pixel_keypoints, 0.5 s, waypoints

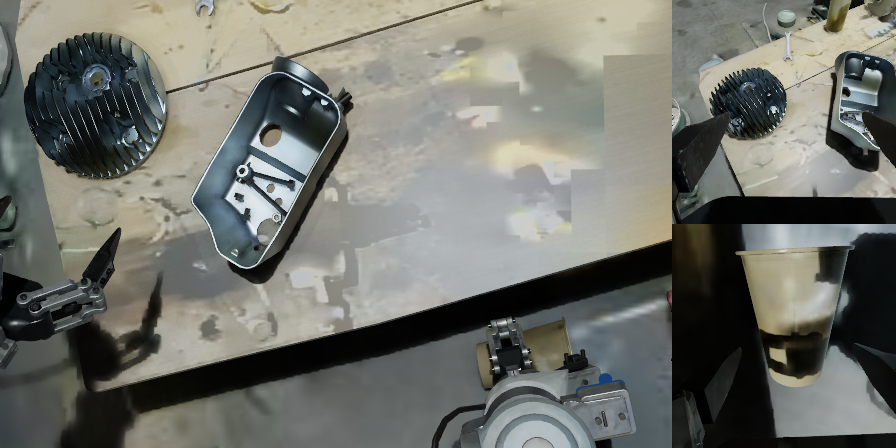R 198 162 986, 12 -8 99, 22 97 6, 90. L -228 -9 727, 31 -70 64, 95 26 -17, 101. Camera 1067, -15 -11 -98

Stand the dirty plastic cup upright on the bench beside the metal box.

R682746521662639518681770518
